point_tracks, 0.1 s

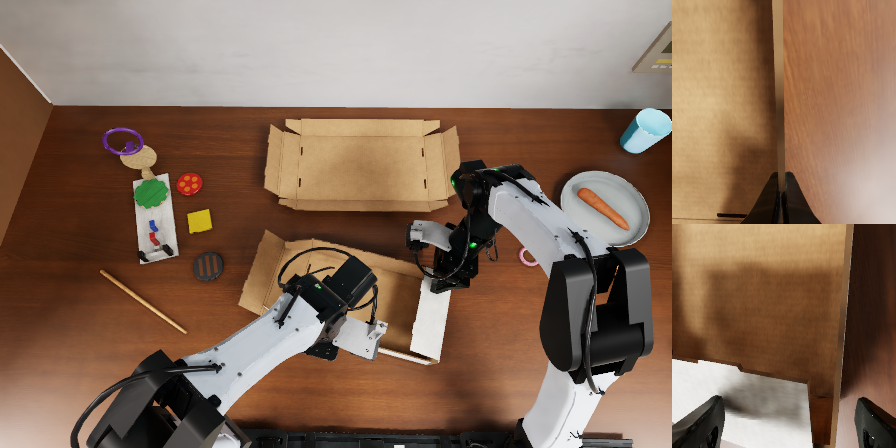R 195 98 831, -31 64 70, 24 -66 71, 65. L -19 203 804, 2 38 93, -26 90 -36, 3. Camera 868, -1 -42 -91
0: (471.1, 236.4, 0.747)
1: (436.2, 292.6, 0.801)
2: (439.3, 259.5, 0.861)
10: (322.5, 322.4, 0.693)
11: (324.1, 339.5, 0.800)
12: (327.5, 327.3, 0.808)

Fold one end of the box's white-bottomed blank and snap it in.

0: (469.5, 239.9, 0.750)
1: (435.1, 296.4, 0.801)
2: (438.1, 264.2, 0.862)
10: (322.5, 322.4, 0.693)
11: (324.2, 338.7, 0.801)
12: (327.2, 328.1, 0.808)
